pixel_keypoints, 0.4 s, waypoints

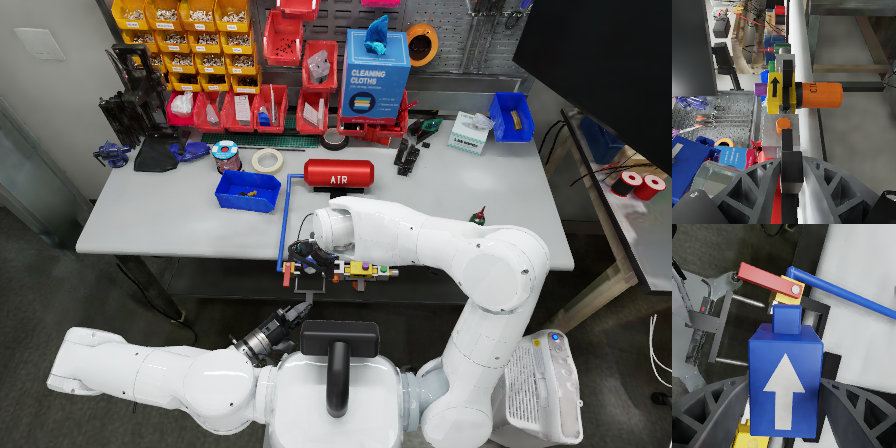R -51 85 1041, -20 28 94, -20 -95 25, 40. L -76 217 1109, 73 -56 39, -1 57 82, 14. Camera 1061, 1 -56 -83

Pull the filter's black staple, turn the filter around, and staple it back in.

R489533498483553505478546491 L439658500473618495473613505
